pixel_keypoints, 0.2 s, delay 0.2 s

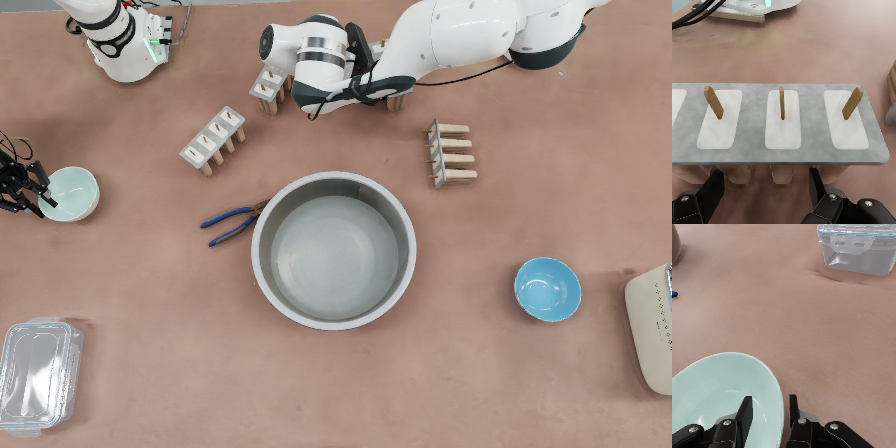R -668 -37 1074, 58 68 45, -77 64 2, 35. L 110 -350 1179, 72 4 69, 27 90 -34, 73. Camera 1042, -3 -32 -95

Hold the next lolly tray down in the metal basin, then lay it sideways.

R168426510223470509203495510 L510275506548314509536269507
